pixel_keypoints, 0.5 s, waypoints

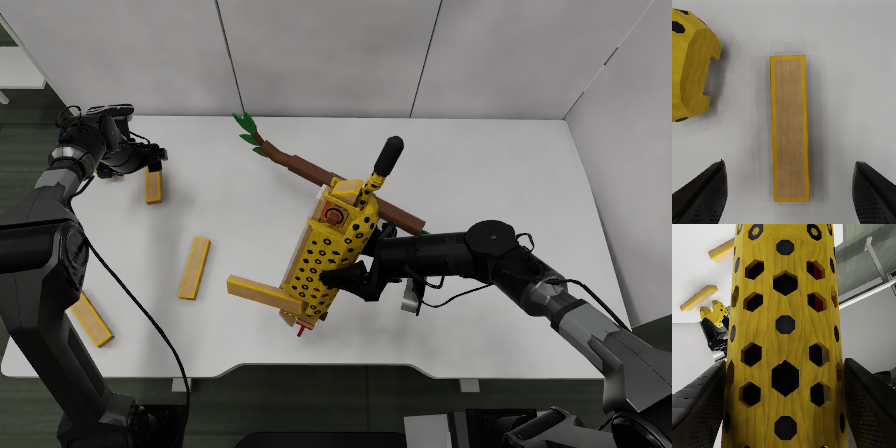R 1 57 649, -91 9 41, -28 61 -75, 62. L -399 -116 894, -10 10 99, 98 -14 11, 69. Camera 856, 2 -43 -90

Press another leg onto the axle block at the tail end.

R579550497503545473496573520 L282397526329417522282427522
